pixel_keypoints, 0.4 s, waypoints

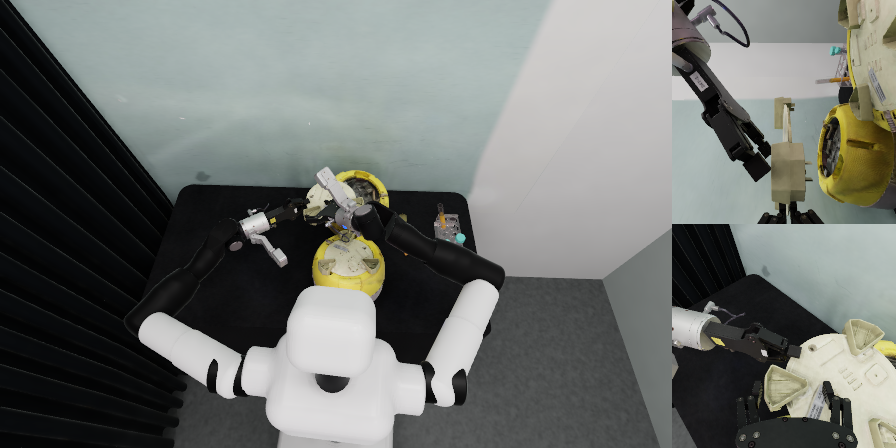R -58 -46 1206, -55 -16 82, 72 -59 36, 71. L -87 -67 1254, 88 -40 25, 0 53 85, 4. Camera 1346, 0 -53 -85

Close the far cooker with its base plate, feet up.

R500486511473486516484472504 L437491500473471497472466503
